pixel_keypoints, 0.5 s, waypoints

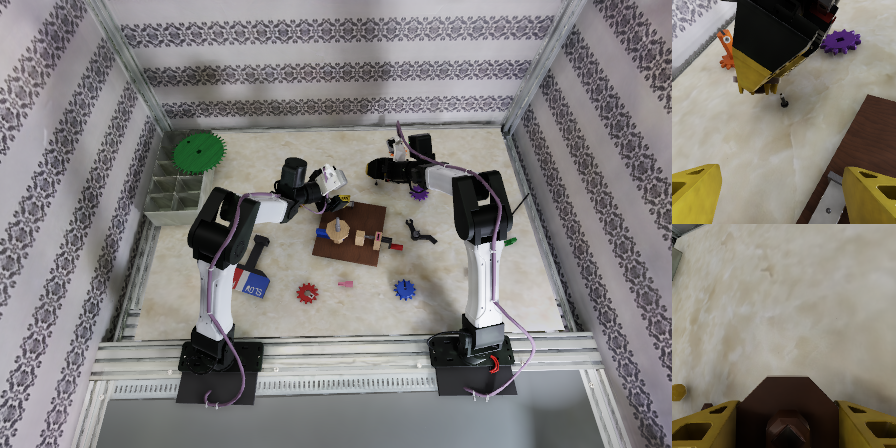R 114 -162 1135, -73 -10 68, 68 2 73, 44. L 17 -106 1072, 80 -19 56, 38 89 -24, 61. Camera 957, -1 -50 -87

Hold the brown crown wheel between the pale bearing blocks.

R561431484520428465527429466 L474453498515460498502420495
